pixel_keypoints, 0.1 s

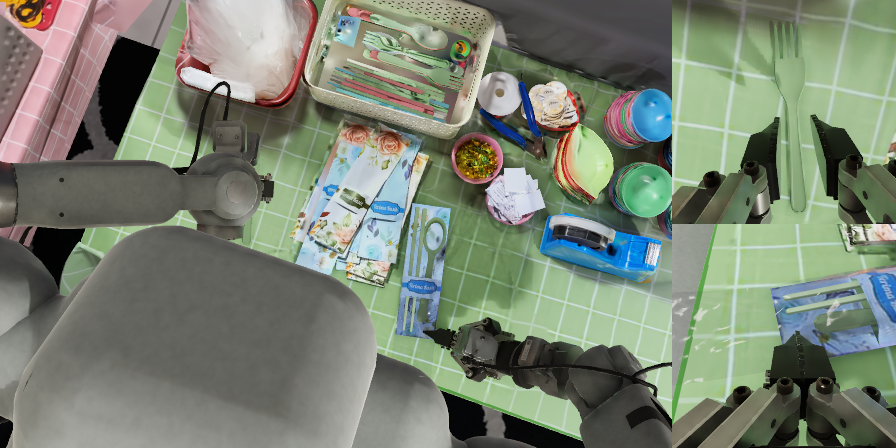R 140 166 1478, -70 -15 70, 34 -93 14, 0. L -133 -55 1482, 2 -2 100, 100 6 -1, 19. Camera 1495, 0 -15 -99

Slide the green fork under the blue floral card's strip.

R655691500 L406451509425454508403452508
